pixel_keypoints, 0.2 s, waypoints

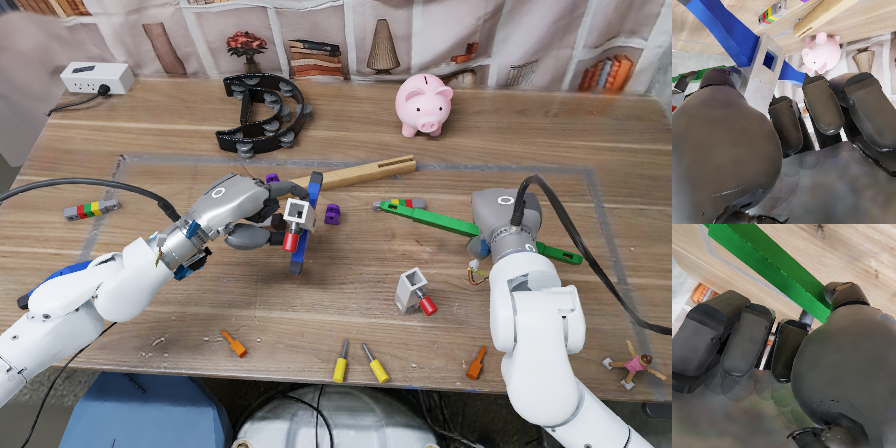R 228 14 749, 15 31 94, -33 91 -25, 16, tips -34 -152 231, -34 -176 231, -9 -140 134, 11 -142 126, 27 -153 114. L -58 -9 737, 75 24 62, 20 -97 12, 31, tips -40 149 227, -40 189 228, -13 148 138, 9 151 137, 24 157 119. Camera 786, 0 -53 -85

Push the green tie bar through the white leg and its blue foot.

R624474501616500500615516505 L392468518459483511458500516t500500500
